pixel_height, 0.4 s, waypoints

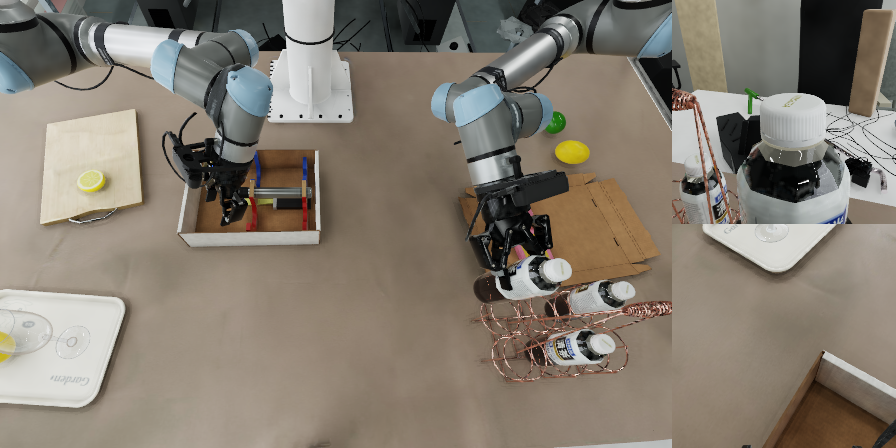R -228 670 347, -36 89 -26, -57 1 82, 70. L 345 535 160, 30 45 -84, -94 0 -33, 63. Camera 799, 5 90 43, 100 -5 0

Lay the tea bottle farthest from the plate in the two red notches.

R142241129471453528500 L427241258524455514460
